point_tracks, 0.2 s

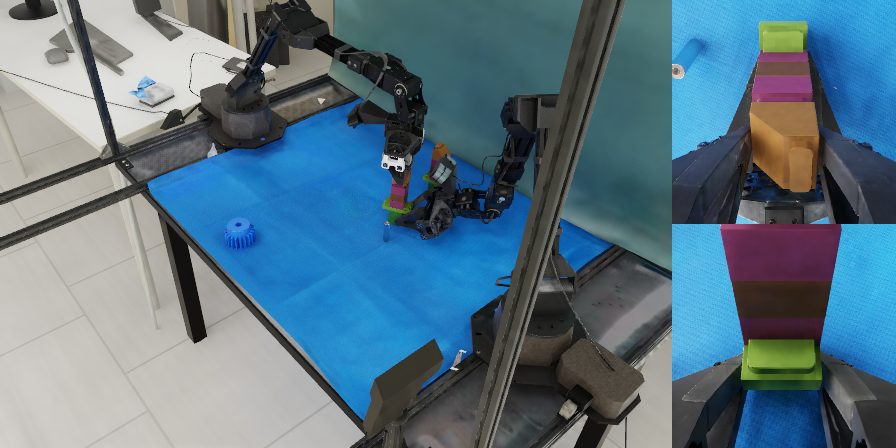R 150 -18 1383, -84 10 54, 39 -58 71, 31. L 143 -104 1317, 0 78 63, 38 -58 72, 31. Camera 891, 0 -77 -64
0: (451.7, 209.9, 1.319)
1: (398.5, 222.5, 1.365)
2: (405.4, 209.6, 1.402)
10: (405.9, 127.0, 1.242)
11: (405.6, 169.8, 1.336)
12: (398.4, 182.1, 1.299)

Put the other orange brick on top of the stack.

0: (451.7, 209.9, 1.319)
1: (399.5, 220.5, 1.371)
2: (404.4, 211.5, 1.396)
10: (405.6, 128.0, 1.243)
11: (404.0, 172.3, 1.332)
12: (398.9, 181.0, 1.306)
